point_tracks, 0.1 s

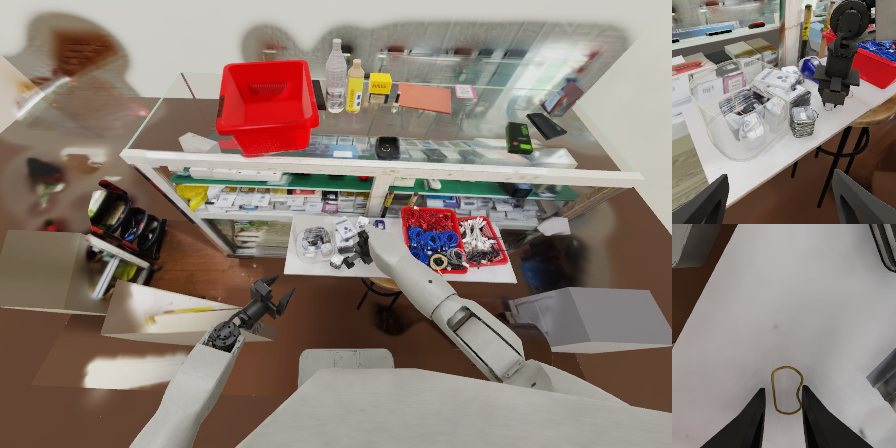R 123 150 973, 2 52 85, -57 -70 44, 25. L -166 194 730, 57 -48 67, 79 53 -30, 70. Base. Head 0 60. Camera 930, 0 -50 -87
0: (367.5, 246.8, 0.870)
1: (367.9, 263.0, 0.963)
2: (361.4, 255.0, 0.982)
10: (254.0, 311.7, 0.649)
11: (294.6, 293.0, 0.716)
12: (274.4, 276.0, 0.743)
base: (0.000, 0.000, 0.000)
head: (0.000, 1.043)

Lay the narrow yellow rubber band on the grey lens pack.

0: (367.3, 246.8, 0.871)
1: (366.8, 261.9, 0.967)
2: (361.5, 255.3, 0.982)
10: (254.0, 311.7, 0.649)
11: (294.7, 293.0, 0.716)
12: (274.3, 275.9, 0.743)
head: (0.000, 1.041)
